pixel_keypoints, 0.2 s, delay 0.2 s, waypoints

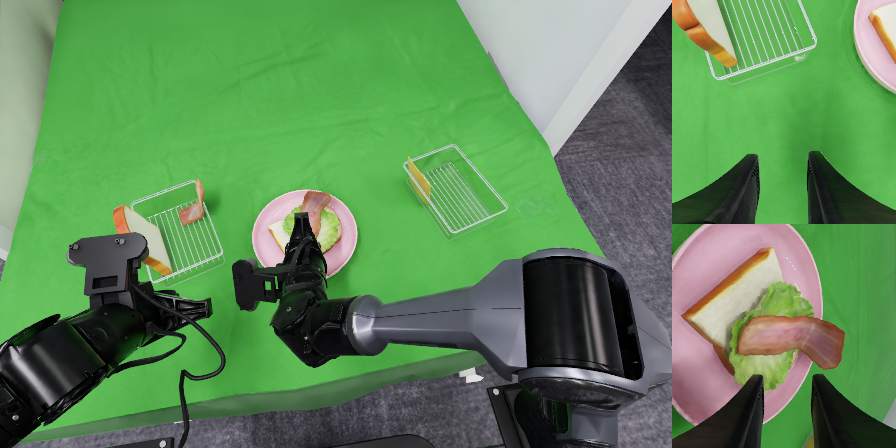R -55 39 631, -11 -34 93, -2 -94 -35, 24. L -234 104 509, -9 -2 100, 99 -12 8, 24. Camera 692, 0 -50 -87

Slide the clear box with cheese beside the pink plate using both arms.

R499541532491529529489488535 L283655502345612502308620501
